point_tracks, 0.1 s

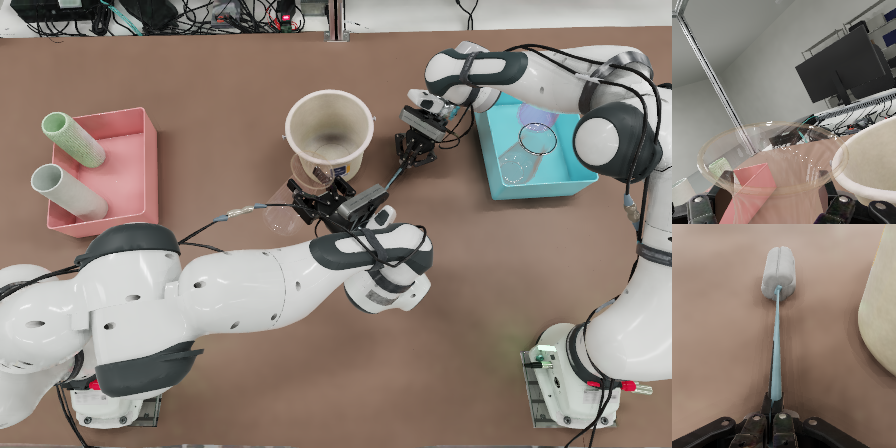R 182 -151 1161, -43 77 48, -78 -58 23, 2. L -71 -102 914, -66 -71 26, 67 -41 62, 71. Camera 1057, -2 -35 -94
0: (424.8, 131.6, 1.103)
1: (405.1, 171.6, 1.159)
2: (398.7, 167.3, 1.164)
10: (340.1, 215.7, 0.883)
11: (318.1, 170.2, 0.941)
12: (288.0, 184.3, 0.886)

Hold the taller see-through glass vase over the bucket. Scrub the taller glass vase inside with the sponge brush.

0: (425.4, 131.4, 1.101)
1: (411.9, 175.6, 1.151)
2: (393.6, 163.4, 1.166)
10: (340.1, 215.8, 0.883)
11: (311.6, 173.3, 0.929)
12: (294.9, 181.1, 0.898)
